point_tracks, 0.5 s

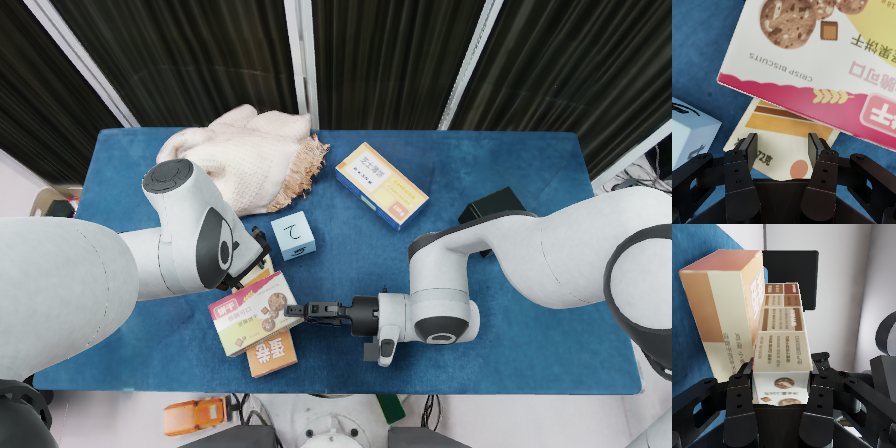R -77 169 791, -100 -3 5, -4 -36 -93, 40. L -175 97 831, 14 49 86, -67 68 -28, 46. Camera 874, 0 -37 -93
0: (358.8, 315.8, 0.784)
1: (297.3, 315.7, 0.819)
2: (293.1, 310.5, 0.763)
10: (225.9, 245.6, 0.728)
11: (235.7, 284.9, 0.821)
12: (260.2, 261.0, 0.840)

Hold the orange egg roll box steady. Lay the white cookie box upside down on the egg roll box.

0: (360.0, 316.7, 0.784)
1: (300.1, 318.7, 0.840)
2: (292.5, 309.2, 0.743)
10: (227.2, 245.7, 0.738)
11: (237.5, 284.1, 0.832)
12: (261.5, 260.4, 0.850)
